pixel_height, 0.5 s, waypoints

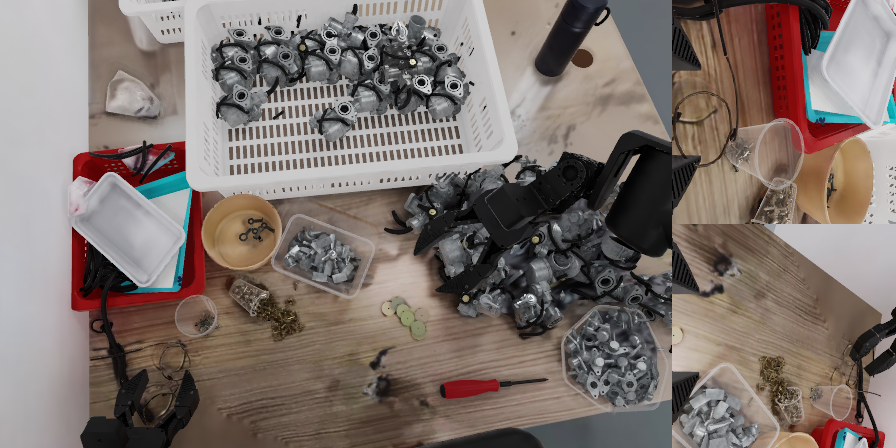R 147 811 222, -62 72 -33, -47 0 88, 59. L -280 939 72, 2 62 78, 100 -1 -2, 65. Camera 999, 0 94 34, 100 0 0

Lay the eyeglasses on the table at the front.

R432269188500500500501 L164381104502500501485
